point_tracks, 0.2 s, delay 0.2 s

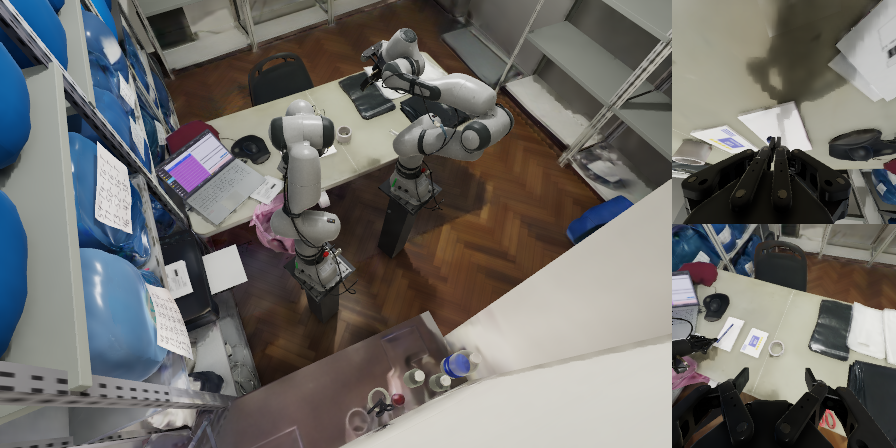R 151 -645 1566, -33 14 93, 71 -61 35, 89. L -217 -345 1777, -6 -18 98, -99 12 -4, 6. Camera 1440, 0 -49 -87
0: (380.1, 71.0, 1.454)
1: (360.4, 91.2, 1.547)
2: (376.2, 80.2, 1.585)
10: (293.6, 158.5, 1.659)
11: (292.6, 159.1, 1.776)
12: (297.4, 158.6, 1.777)

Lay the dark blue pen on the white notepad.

10: (293.3, 158.0, 1.674)
11: (291.9, 158.8, 1.791)
12: (295.7, 158.3, 1.793)
